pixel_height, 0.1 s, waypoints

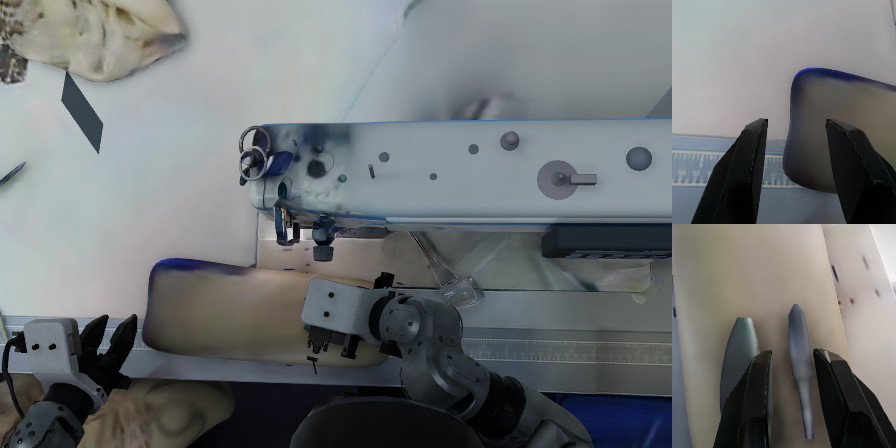R -91 835 30, -63 76 15, 25 2 97, 22. L -339 796 12, 16 65 74, 98 -21 -2, 33. Camera 861, -10 98 15, 99 10 0

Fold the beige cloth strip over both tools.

R344311046501499500499 L117323065500499500501
